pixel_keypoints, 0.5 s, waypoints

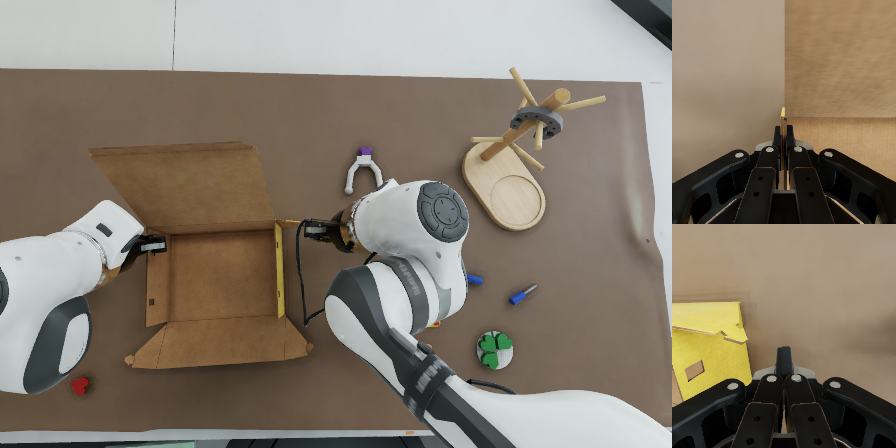R -30 24 681, -44 11 89, 90 11 43, 0. L -360 32 662, -4 -10 99, 100 -5 4, 6. Camera 751, 2 -15 -99

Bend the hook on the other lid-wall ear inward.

R512493489478505488490507492 L279541500321524500311525500
